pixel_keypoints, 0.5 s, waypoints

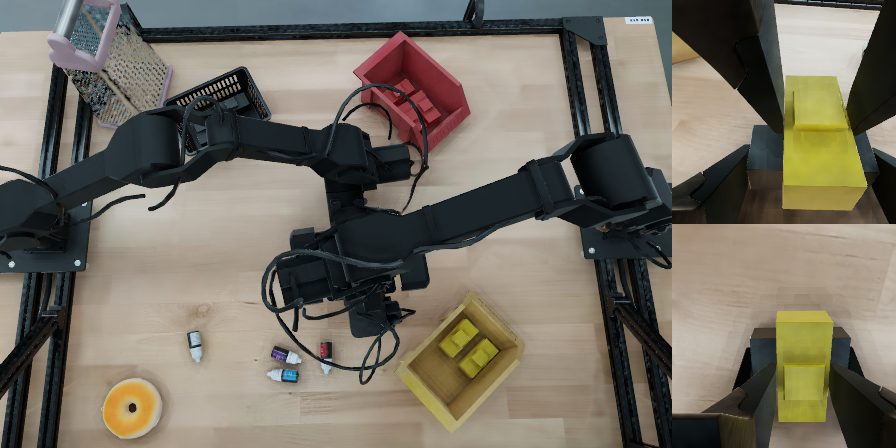R 32 86 760, 0 24 97, -99 13 -3, 26. L 31 87 793, 13 97 18, -99 14 -4, 58. Camera 802, -1 -25 -97

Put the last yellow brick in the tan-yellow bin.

R526559445534575453511581454 L510470500499585501540576500
